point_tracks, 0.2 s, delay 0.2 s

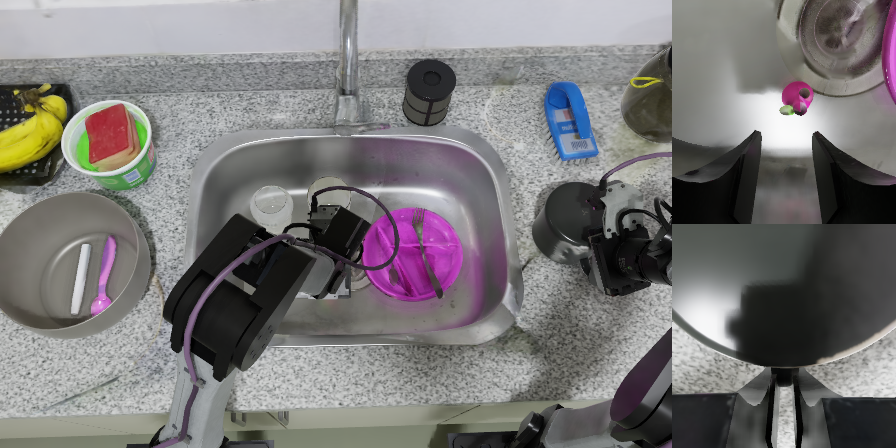R 410 80 867, -15 -2 99, 95 -29 14, 8. L -23 113 1005, -2 3 100, 100 1 2, 41. Camera 1024, 0 -41 -91
0: (651.8, 284.9, 0.749)
1: (589.3, 277.6, 0.865)
2: (605.1, 272.1, 0.869)
10: (322.8, 292.2, 0.885)
11: (339.9, 286.4, 1.005)
12: (306.3, 286.1, 1.004)

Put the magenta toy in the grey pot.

0: (651.8, 284.9, 0.749)
1: (591.6, 276.7, 0.866)
2: (602.8, 272.8, 0.869)
10: (326.9, 288.4, 0.885)
11: (343.5, 280.9, 1.006)
12: (309.9, 281.4, 1.005)
